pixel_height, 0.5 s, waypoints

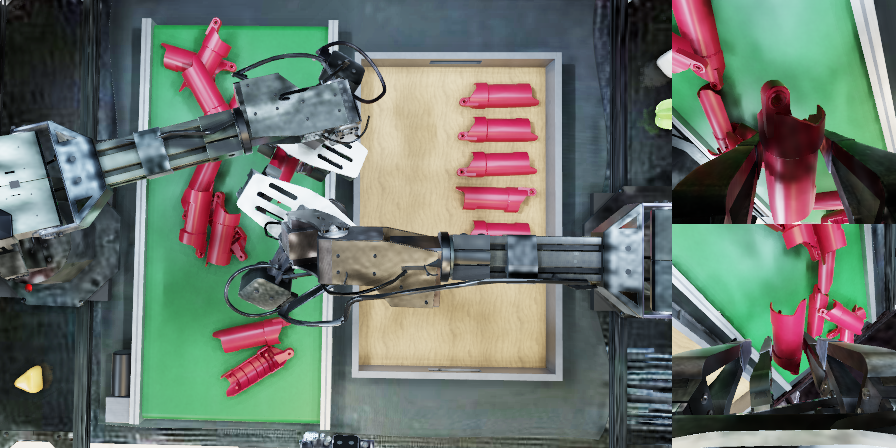R -82 697 62, -32 88 35, -78 -45 44, 58. L -89 750 112, -34 94 -9, 86 28 -42, 34. Camera 885, -3 100 3, 100 3 0

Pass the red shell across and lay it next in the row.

R267194157510505509501 L287160139501500499466
